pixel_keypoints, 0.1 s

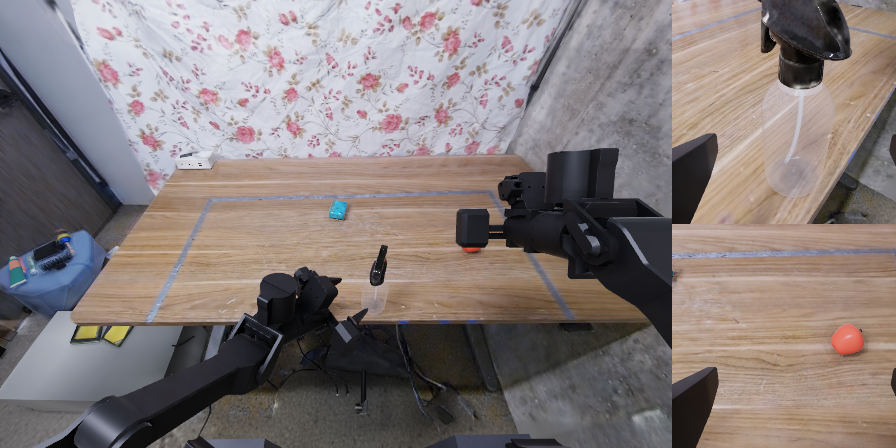R 292 0 500, 2 -10 100, 100 -1 -2, 86. L 29 153 567, 77 -18 61, 59 57 -58, 86. Camera 644, -2 -69 -72

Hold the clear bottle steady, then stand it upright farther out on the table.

R702512500 L467645518531637511500583510
